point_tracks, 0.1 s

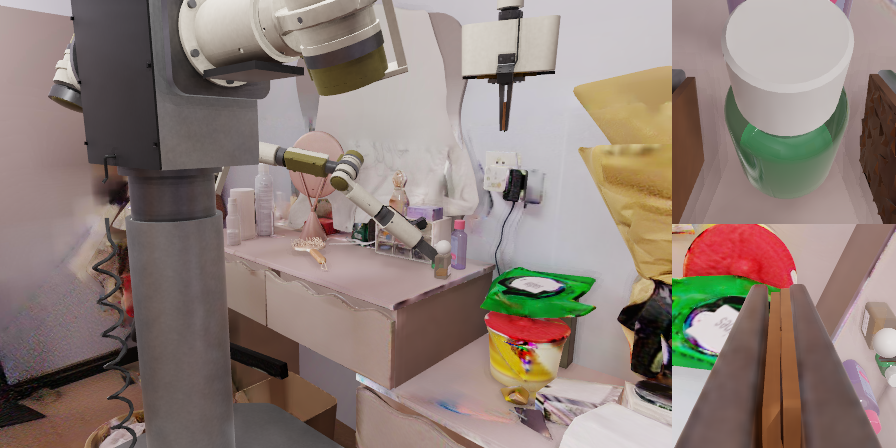R 298 -178 794, 5 96 27, -92 -6 40, 0. L 243 78 1110, 78 59 20, 11 19 -98, 41. Camera 322, 0 -98 -19
0: (508.0, 50.9, 0.762)
1: (510.3, 123.0, 0.790)
2: (498.3, 123.3, 0.798)
10: (397.9, 226.7, 1.086)
11: (438.4, 258.7, 1.080)
12: (430.4, 252.3, 1.140)

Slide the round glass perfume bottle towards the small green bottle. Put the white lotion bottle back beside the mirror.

10: (392.3, 222.7, 1.082)
11: (432.7, 254.8, 1.078)
12: (425.3, 248.8, 1.135)
